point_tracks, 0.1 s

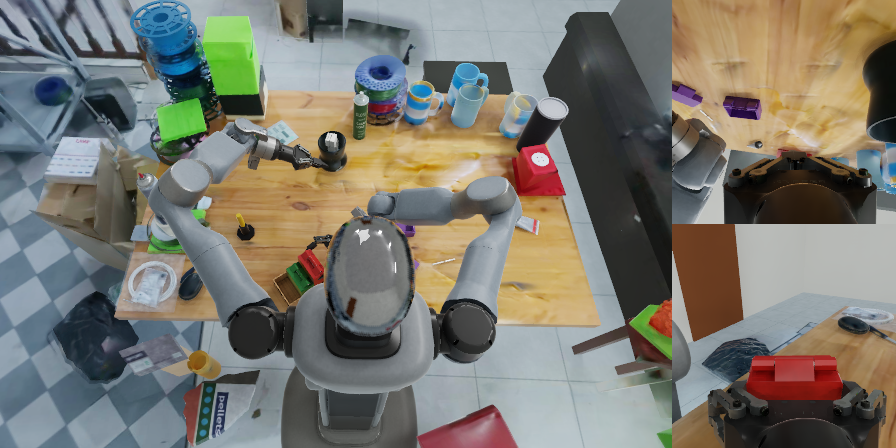R -80 137 1230, -77 64 7, -56 -72 40, 94. L -33 -191 1290, 87 21 44, -9 -81 58, 0. Camera 1229, -1 -48 -88
0: (339.9, 243.3, 1.222)
1: (320.6, 281.5, 1.207)
2: (301.2, 253.9, 1.253)
10: (292.6, 155.6, 1.238)
11: (325.9, 163.9, 1.296)
12: (326.4, 168.3, 1.285)

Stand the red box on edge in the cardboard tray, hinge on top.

0: (340.2, 244.2, 1.229)
1: (317.4, 277.2, 1.223)
2: (305.1, 259.6, 1.252)
10: (292.6, 155.6, 1.238)
11: (325.9, 164.0, 1.296)
12: (326.4, 168.3, 1.285)
